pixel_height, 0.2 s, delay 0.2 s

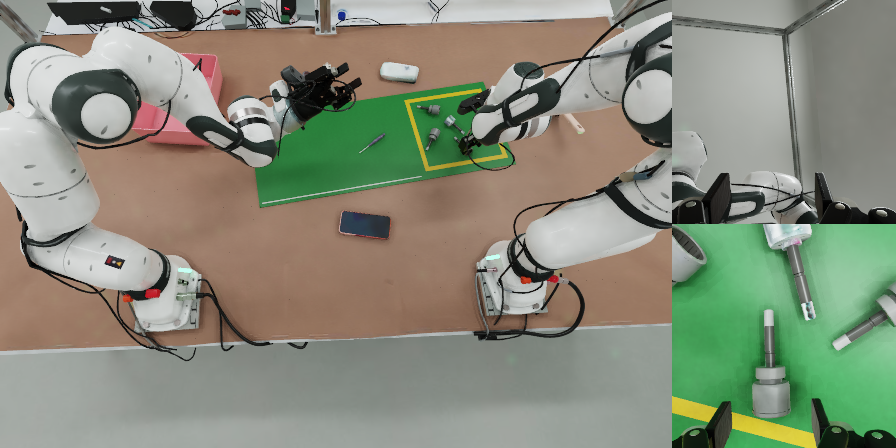R 469 976 593, 1 100 0, 88 -1 47, 60. L 46 653 600, 82 -54 17, -53 -84 -11, 64. Camera 1018, 1 95 31, 100 -1 0

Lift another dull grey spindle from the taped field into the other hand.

R469150028500499500499 L352075366500500500501
